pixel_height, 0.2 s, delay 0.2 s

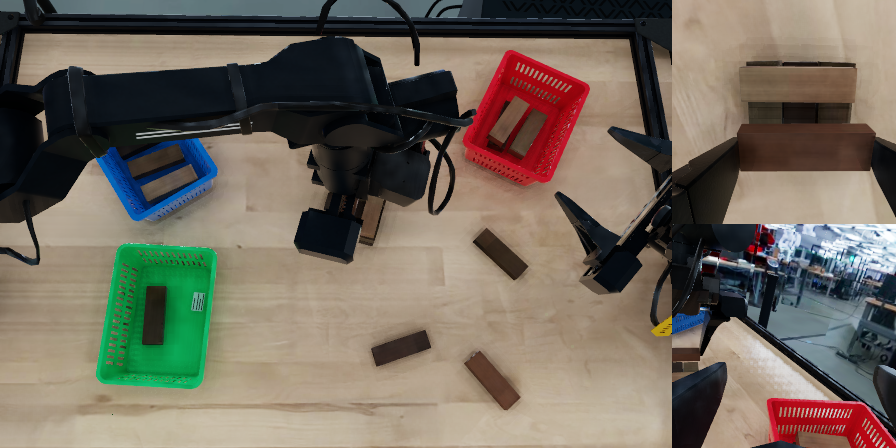R 270 534 219, -75 4 66, 64 -22 74, 80. L 30 641 226, 9 100 -1, -25 1 -97, 68. Camera 708, 3 96 29, 100 -3 0

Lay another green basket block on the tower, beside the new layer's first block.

R592168173 L351194066500501500489
